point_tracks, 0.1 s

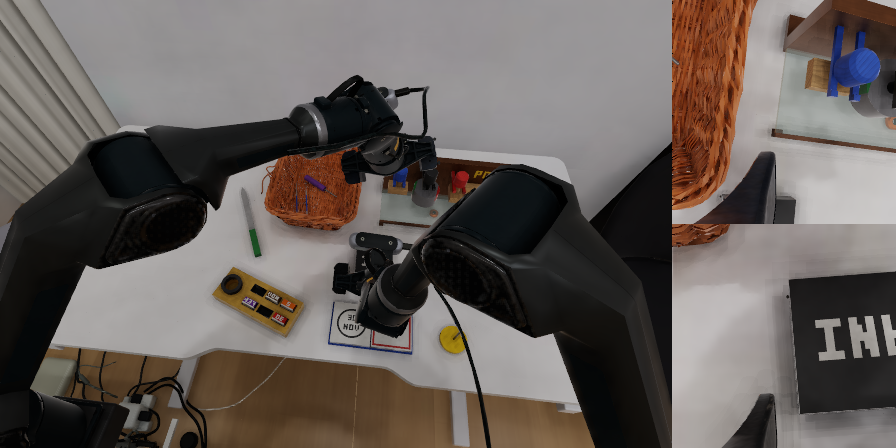R 76 99 698, 6 -7 100, 100 8 -5, 99. L 97 -98 644, 24 12 96, 96 -15 -22, 98. Camera 681, 0 -56 -83
0: (378.8, 290.8, 0.578)
1: (344.5, 272.5, 0.701)
2: (405.9, 277.9, 0.695)
10: (382.7, 147.3, 0.528)
11: (423.8, 162.9, 0.631)
12: (357.9, 174.9, 0.657)

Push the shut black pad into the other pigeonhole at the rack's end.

0: (377.2, 289.7, 0.599)
1: (344.0, 272.1, 0.722)
2: (403.9, 277.4, 0.716)
10: (382.5, 147.3, 0.528)
11: (423.9, 162.8, 0.631)
12: (357.6, 174.9, 0.657)
